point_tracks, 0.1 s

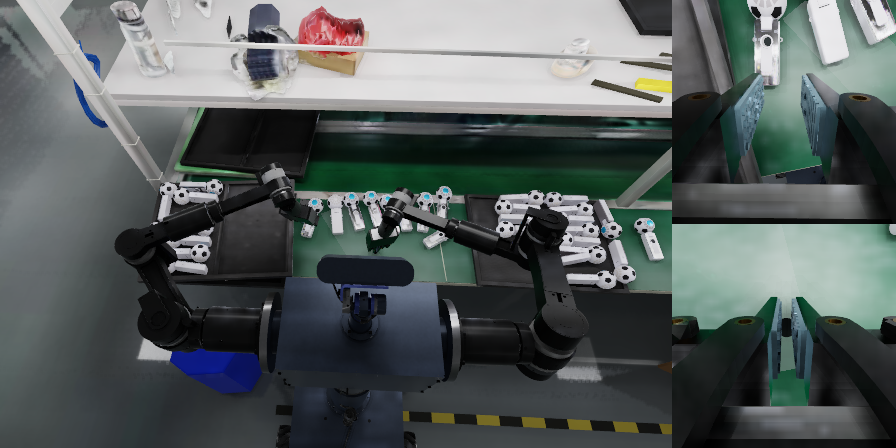R 149 93 1424, -4 32 95, 98 -19 10, 7. L -100 -11 1306, 10 15 98, 97 22 -13, 26. Camera 1321, -1 -50 -86
0: (380.0, 239.8, 1.310)
1: (371.9, 249.3, 1.422)
2: (378.7, 247.9, 1.425)
10: (300.5, 215.0, 1.188)
11: (313.6, 222.4, 1.303)
12: (300.8, 219.5, 1.309)

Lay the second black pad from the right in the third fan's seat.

0: (380.3, 238.1, 1.298)
1: (372.4, 247.6, 1.410)
2: (378.8, 246.3, 1.413)
10: (300.5, 214.9, 1.188)
11: (313.9, 222.5, 1.303)
12: (300.5, 219.4, 1.310)
